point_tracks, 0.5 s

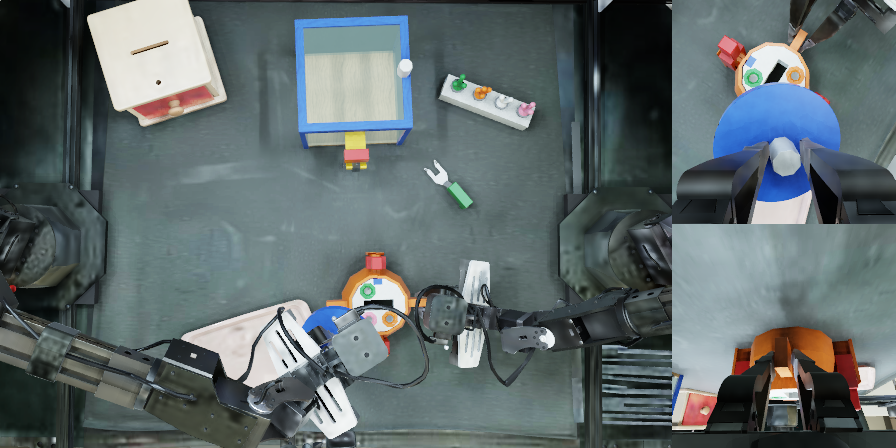R 133 123 819, -65 -5 76, -13 99 -5, 13. L 0 166 693, 39 -11 91, 55 82 -14, 22. Camera 870, 0 -5 -100
0: (487.4, 316.6, 0.728)
1: (422.2, 292.3, 0.820)
2: (419.6, 312.9, 0.818)
10: (294.0, 384.0, 0.584)
11: (345.0, 362.1, 0.691)
12: (327.4, 335.0, 0.696)

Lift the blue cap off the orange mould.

0: (489.3, 321.2, 0.728)
1: (422.9, 301.9, 0.819)
2: (421.7, 314.6, 0.818)
10: (244.0, 260.5, 0.665)
11: (280.2, 266.2, 0.779)
12: (272.8, 255.4, 0.783)
